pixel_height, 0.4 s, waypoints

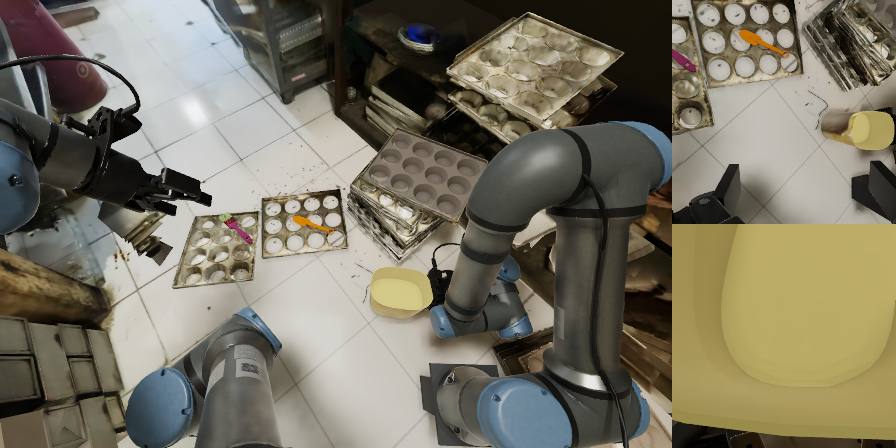R 279 934 190, -44 90 -7, -4 6 100, 59. L -275 443 262, 40 90 16, 91 -41 -2, 88. Camera 1005, -1 89 45, 100 1 0

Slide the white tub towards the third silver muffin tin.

R425298073501501500501 L193207562500500500501
